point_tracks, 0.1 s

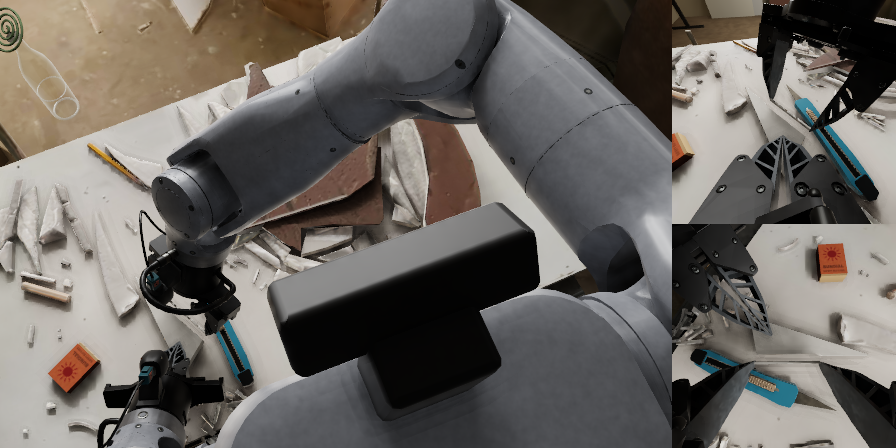R -199 119 894, -26 62 74, -74 -62 26, 73. L -208 169 879, -4 -43 90, 100 -6 2, 0. Camera 905, 0 -36 -93
0: (197.7, 260.3, 0.805)
1: (212.7, 334.8, 0.882)
2: (165.2, 289.8, 0.906)
10: (161.3, 414.5, 0.771)
11: (186.6, 351.3, 0.879)
12: (171.5, 352.3, 0.879)

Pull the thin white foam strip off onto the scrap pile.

0: (198.3, 251.5, 0.795)
1: (211.9, 326.8, 0.872)
2: (166.2, 283.0, 0.895)
10: (160.1, 416.5, 0.774)
11: (185.2, 354.3, 0.883)
12: (169.9, 355.3, 0.882)
